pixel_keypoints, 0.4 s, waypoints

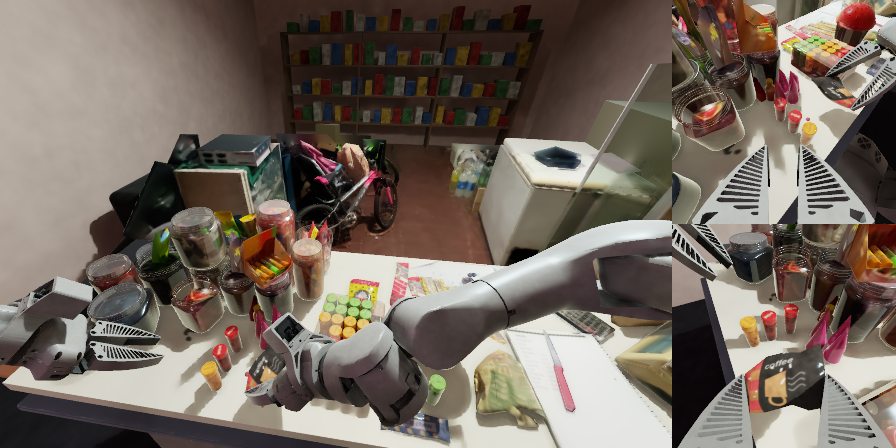R -130 298 547, -53 41 74, 58 -45 68, 99. L -356 242 524, 52 44 73, 59 44 -68, 39. Base. Camera 627, 0 -84 -54

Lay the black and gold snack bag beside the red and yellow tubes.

R447750536403784537445713525 L242675500319706496316668503 B500500500
